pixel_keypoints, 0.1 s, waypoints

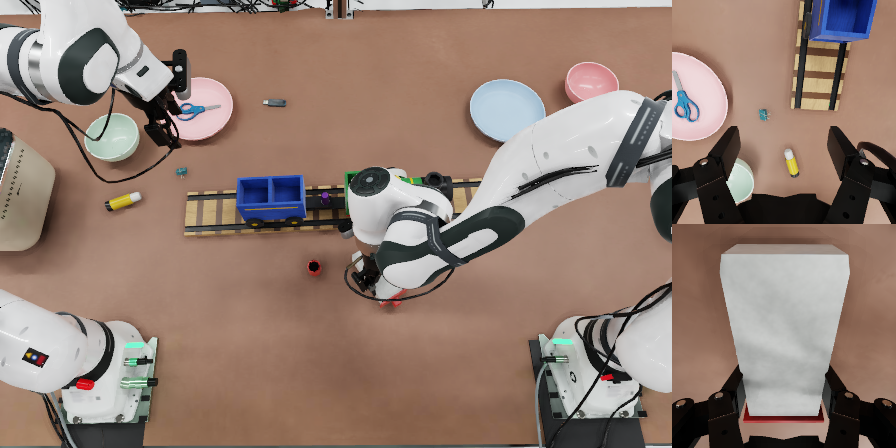R 110 136 1021, 15 59 79, 85 -49 20, 61. L -330 -195 924, 12 39 91, 12 91 -40, 80. Camera 1035, -1 -36 -93

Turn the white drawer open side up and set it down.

R548520442543571454558557446 L329295532369380512365325525
